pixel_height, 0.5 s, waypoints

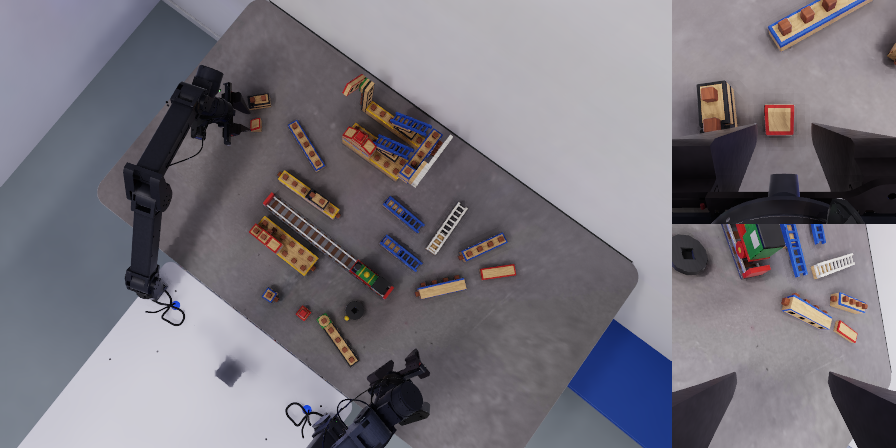R 154 1343 -150, 34 76 55, 69 -60 40, 76. L -258 1458 482, 51 86 1, 1 0 -100, 44. Camera 1526, -1 99 13, 100 1 0

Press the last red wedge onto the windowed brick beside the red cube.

R404358183499499501500 L247121066500500500500
